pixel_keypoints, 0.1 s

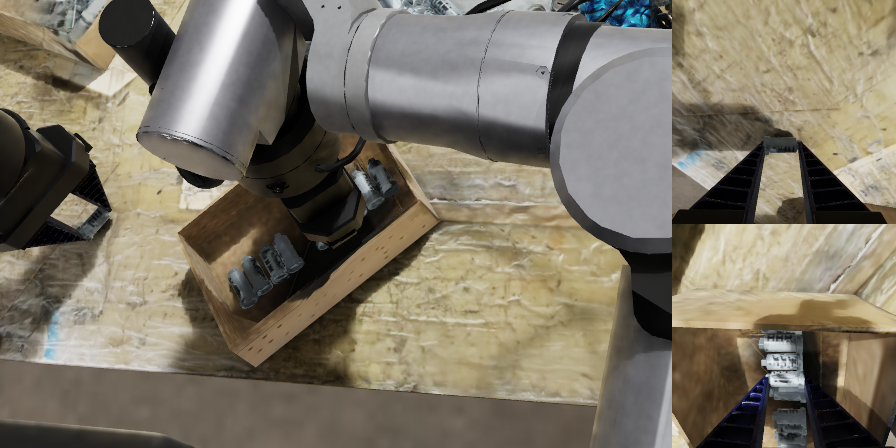R -3 -10 751, 27 25 93, 52 78 -36, 36. L -239 -5 809, 25 26 93, 64 -76 3, 35. Camera 714, -26 -25 -93

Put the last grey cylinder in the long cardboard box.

R449414477474434484513524476 L149411443239457451226483452
